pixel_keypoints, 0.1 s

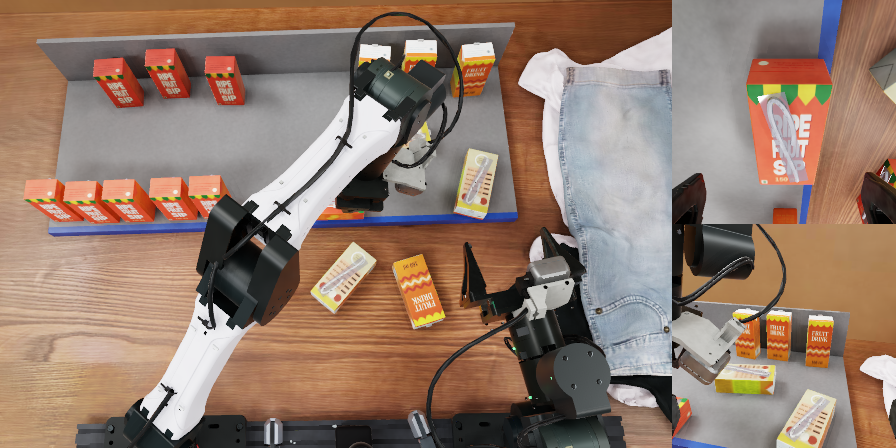R 215 25 726, -20 -92 33, 98 -20 5, 93. L 17 -57 858, -24 31 92, 2 95 -31, 73. Camera 901, -2 -31 -95

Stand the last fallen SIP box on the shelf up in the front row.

R699669500626543500712516500 L533393502510490501509399503
